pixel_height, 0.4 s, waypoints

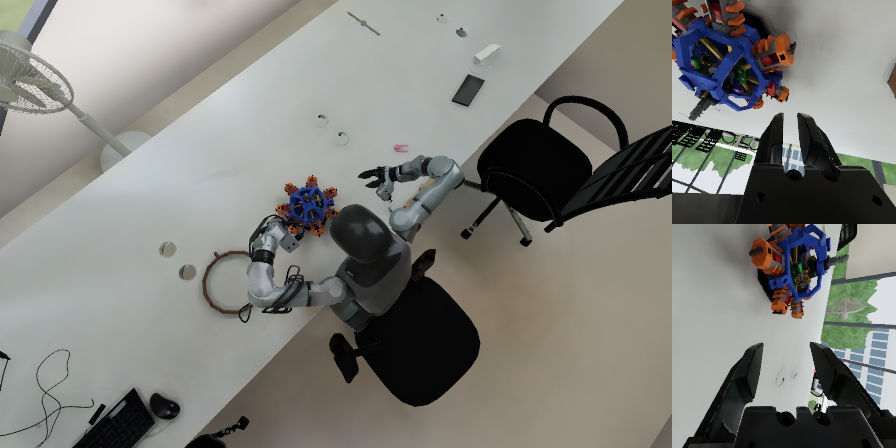R 95 1101 512, -83 55 6, -52 -82 24, 51. L -200 1085 351, -12 87 47, -80 20 -57, 15. Camera 1235, -1 95 30, 100 1 0

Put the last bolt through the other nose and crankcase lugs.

R373190112474537517487 L268237199520497461501
